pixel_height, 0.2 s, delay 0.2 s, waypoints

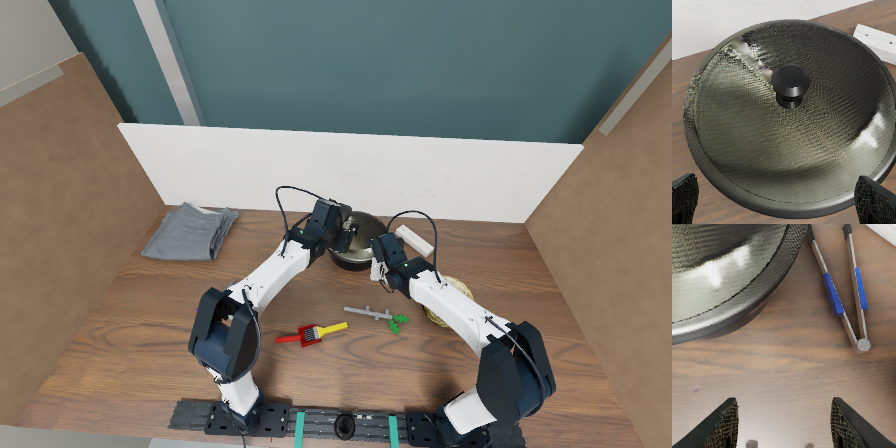R 170 703 457, 9 78 62, 99 -1 -13, 41. L 25 641 538, 34 65 68, 89 0 -45, 70. Camera 882, 2 74 67, 100 -2 0

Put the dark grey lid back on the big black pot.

done
